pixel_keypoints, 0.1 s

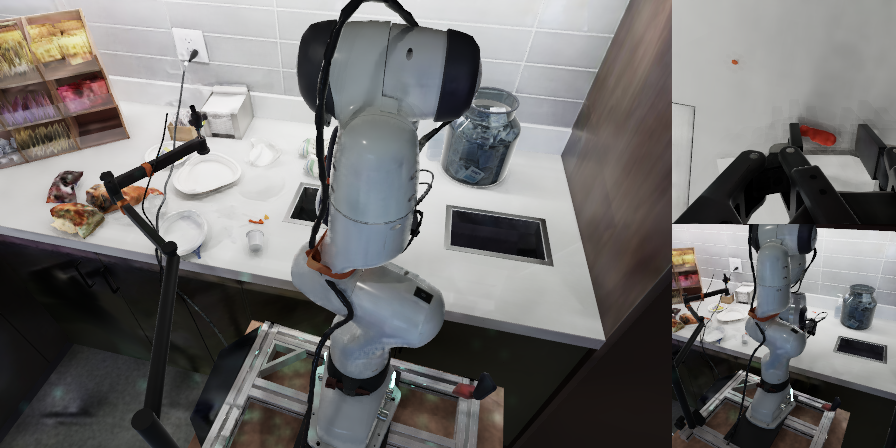R 96 92 1125, 1 72 69, -6 69 -72, 44. Camera 877, 0 -71 -71

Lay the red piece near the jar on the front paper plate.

R539505505536539506536566507
